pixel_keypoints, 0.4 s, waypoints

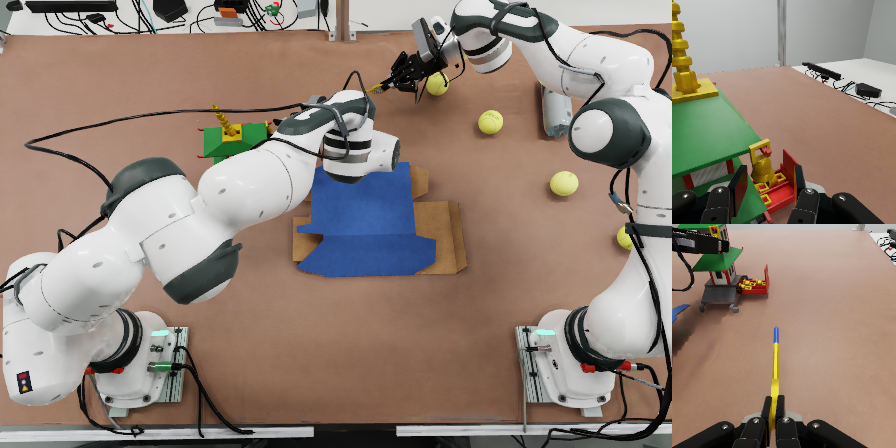R 141 -395 1137, -81 33 49, -15 -92 36, 7. L -162 -244 1032, -85 -27 46, 44 -84 31, 43. Camera 1039, -1 -35 -94

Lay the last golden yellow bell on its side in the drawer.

R588261500550297501548290499 L472371493441344497427375495
